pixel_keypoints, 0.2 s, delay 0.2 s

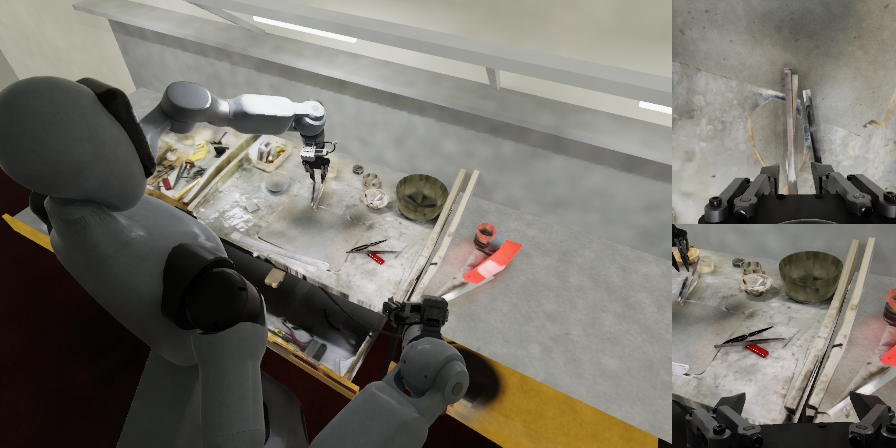R 172 172 882, 10 -18 98, 99 10 -8, 90. L -63 -154 1403, 4 54 84, -98 -14 13, 28. Camera 1009, 0 -67 -74

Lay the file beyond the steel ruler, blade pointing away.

L481401501478434501488436502
